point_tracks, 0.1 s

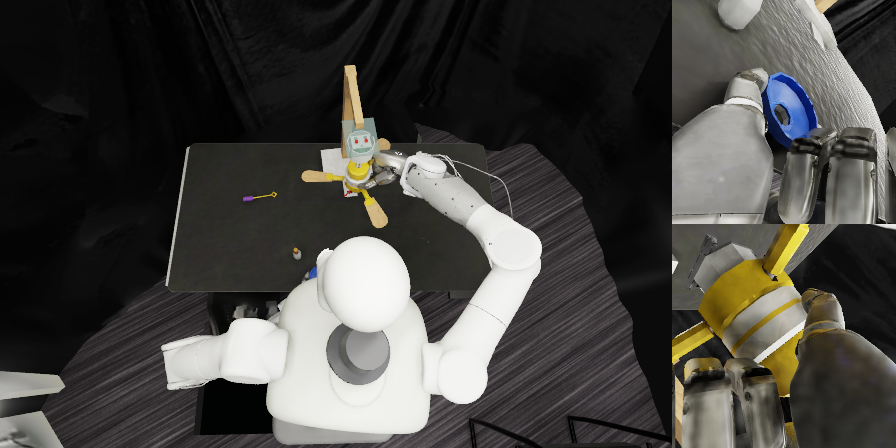R 76 -153 1138, -69 38 62, 18 92 -36, 76, tips -52 -59 203, -50 -149 201, -17 -80 100, 3 -81 93, 21 -87 83. L -59 178 1259, 4 -94 34, 100 4 -1, 68, tips -44 66 201, -45 149 201, -13 80 100, 8 81 93, 26 87 83. Camera 1275, 1 -35 -94
0: (390.1, 156.3, 1.064)
1: (357.1, 162.1, 1.155)
2: (363.4, 188.8, 1.121)
3: (-0.052, -0.059, 0.203)
4: (-0.050, -0.149, 0.201)
5: (-0.017, -0.080, 0.100)
6: (0.003, -0.081, 0.093)
7: (0.021, -0.087, 0.083)
10: (316.7, 310.8, 1.218)
11: (331.6, 276.0, 1.259)
12: (306.2, 274.8, 1.259)
13: (-0.044, 0.066, 0.201)
14: (-0.045, 0.149, 0.201)
15: (-0.013, 0.080, 0.100)
16: (0.008, 0.081, 0.093)
17: (0.026, 0.087, 0.083)

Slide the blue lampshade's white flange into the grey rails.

0: (390.1, 156.4, 1.063)
1: (358.5, 167.9, 1.148)
2: (361.9, 182.7, 1.129)
3: (-0.052, -0.058, 0.203)
10: (316.7, 310.5, 1.213)
11: (325.2, 275.3, 1.253)
12: (312.6, 274.7, 1.254)
